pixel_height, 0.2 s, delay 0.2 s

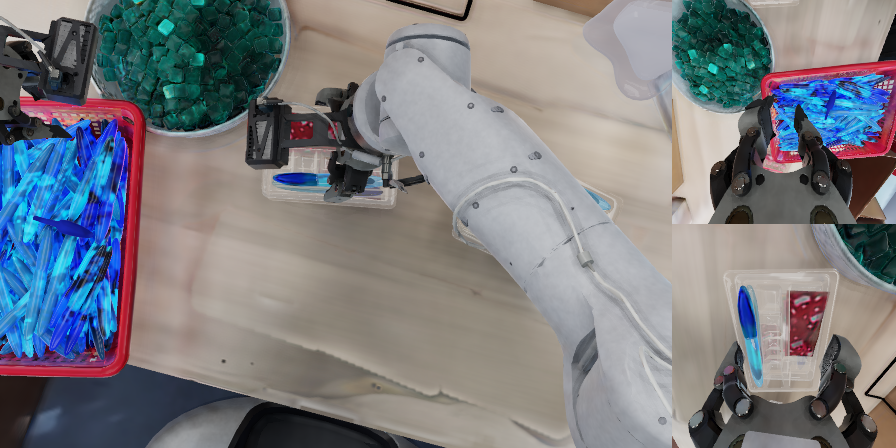R -4 884 224, -34 94 2, 4 0 100, 106. L -275 764 231, 43 90 -5, -11 0 -99, 24. Camera 926, 0 99 16, 100 0 0

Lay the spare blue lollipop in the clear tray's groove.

R333152042500500500514 L060116162500500500499
